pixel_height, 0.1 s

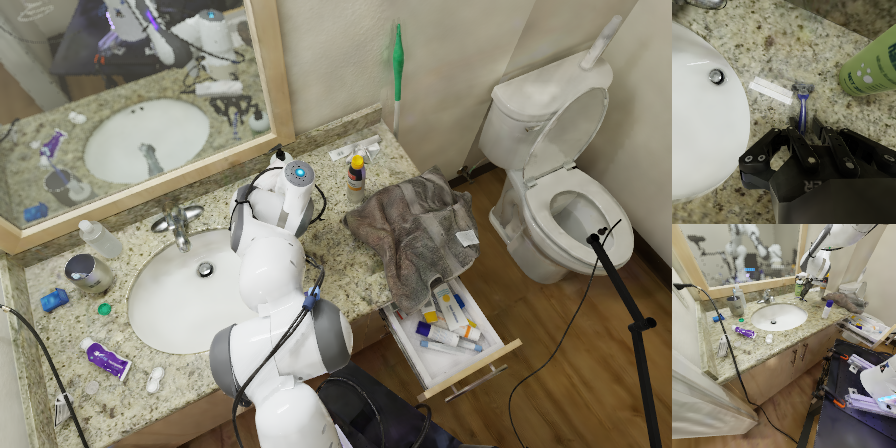R -162 1126 606, -23 95 20, 65 0 76, 36. Camera 1143, -1 89 46, 100 1 0

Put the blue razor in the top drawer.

R284216016499500500500
